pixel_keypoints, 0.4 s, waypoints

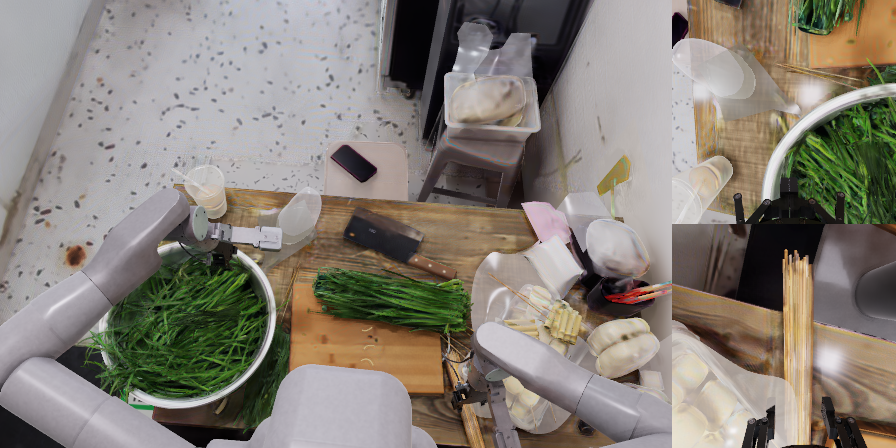R 290 386 1181, 4 62 78, -98 18 -10, 43. L -221 56 1170, 18 22 96, -4 97 -22, 0. Camera 1277, 1 -46 -89

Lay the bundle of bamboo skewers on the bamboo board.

R639741528642770524618778525 L375523500397546500397532500
